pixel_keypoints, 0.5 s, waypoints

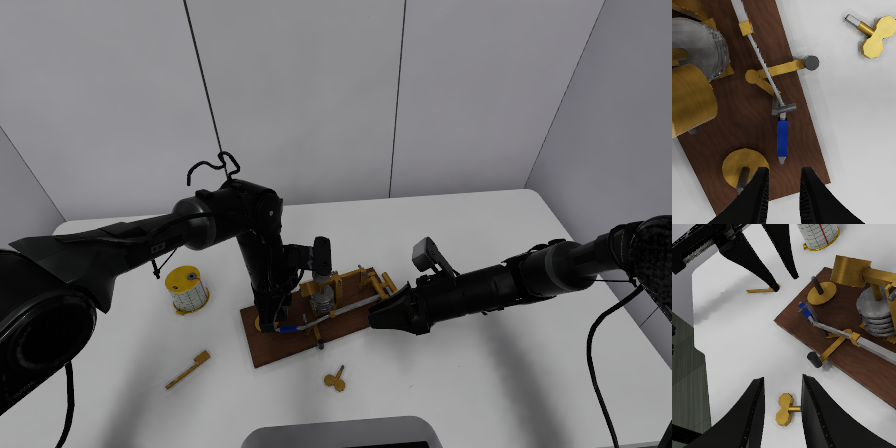R 64 140 593, -90 31 31, 25 -21 95, 19. L -90 140 631, 7 74 67, 3 67 -74, 16. Camera 635, -1 -73 -69

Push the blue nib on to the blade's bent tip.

R619606499540643503543629496 L429550494442637499444613493
